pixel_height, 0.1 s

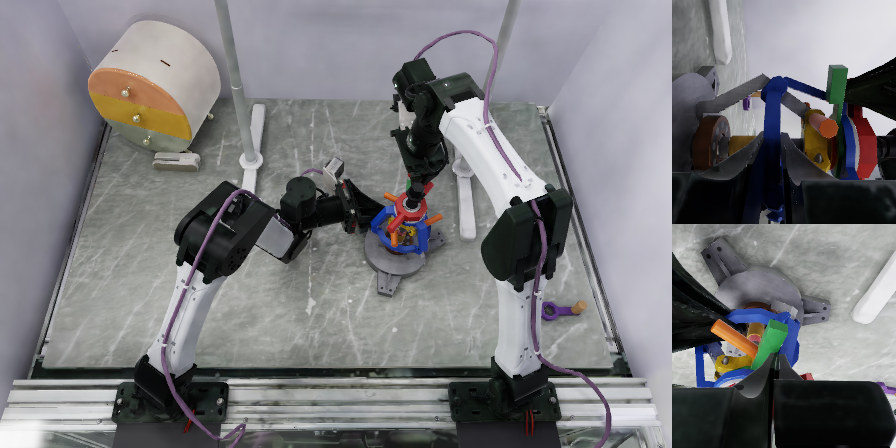R 183 780 556, -5 98 20, 96 -1 27, 0. L 135 853 530, 96 1 28, 1 -100 1, 12. Camera 954, 3 86 51, 100 -4 0

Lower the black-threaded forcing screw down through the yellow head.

R420178188507499504500 L386213099500500500488
